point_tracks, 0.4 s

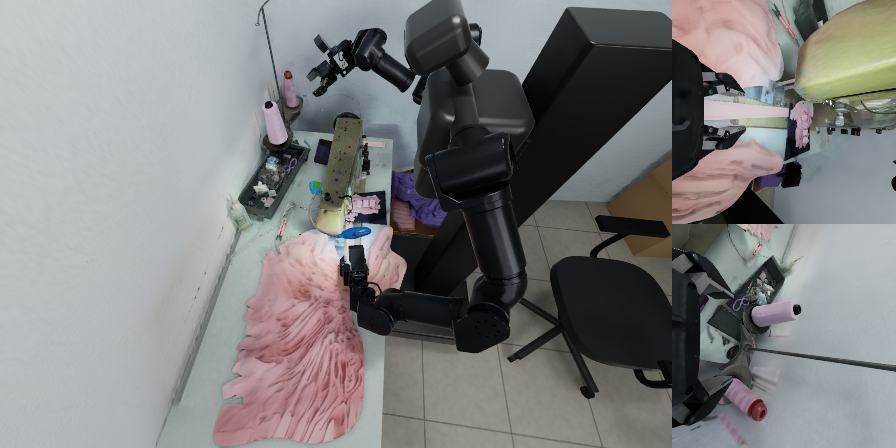R -112 -555 1165, -79 48 37, -25 -81 52, 107. L 58 128 1011, -4 -38 92, 100 -4 2, 49. Camera 955, 0 -54 -84
0: (331.7, 69.6, 1.121)
1: (311.9, 98.4, 1.132)
2: (305.8, 81.0, 1.199)
10: (355.7, 278.7, 0.900)
11: (361.9, 259.5, 1.012)
12: (342.6, 260.4, 1.010)

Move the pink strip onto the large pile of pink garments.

10: (356.3, 281.8, 0.887)
11: (362.5, 263.3, 1.000)
12: (342.8, 264.2, 0.999)
